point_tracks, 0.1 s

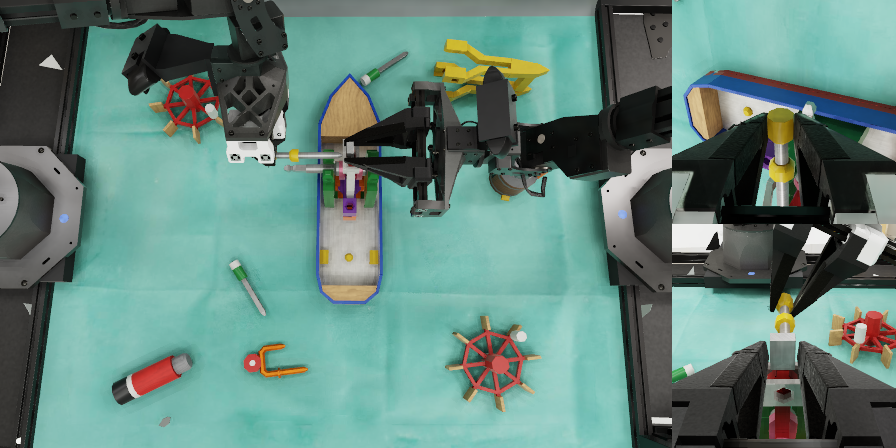R 28 -86 550, -100 -1 1, 1 -98 19, 13. L -84 -88 567, 0 57 82, 0 -82 57, 13. Camera 687, -1 -19 -98
0: (463.0, 150.9, 0.548)
1: (360.0, 164.2, 0.547)
2: (359.9, 137.0, 0.553)
10: (252.3, 66.5, 0.469)
11: (267.8, 140.7, 0.577)
12: (265.4, 160.8, 0.558)

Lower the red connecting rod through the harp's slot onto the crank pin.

0: (462.8, 149.1, 0.545)
1: (359.3, 156.6, 0.543)
2: (359.2, 140.2, 0.547)
10: (263.8, 65.1, 0.469)
11: (276.8, 144.1, 0.572)
12: (275.3, 156.2, 0.561)
